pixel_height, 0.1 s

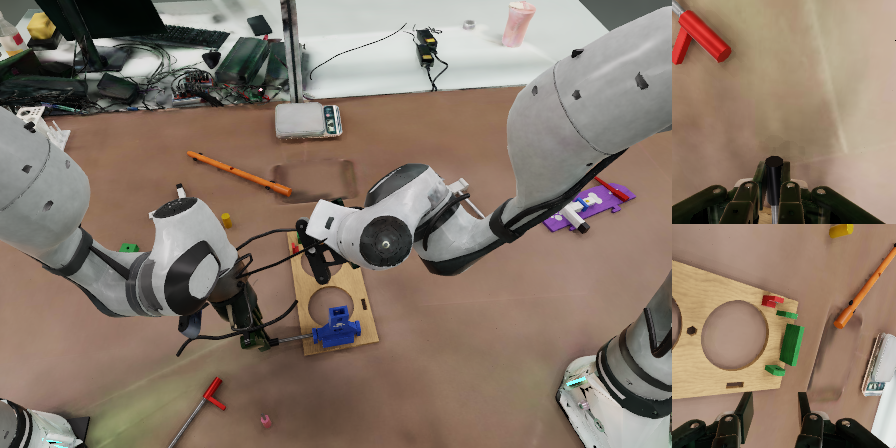R 5 722 546, -18 77 61, -36 -63 69, 41. L -149 823 348, 28 94 -20, -20 26 94, 15. Camera 857, 0 79 62, 100 0 0

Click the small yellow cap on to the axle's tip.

R324223125483512521501 L263342033500500500485
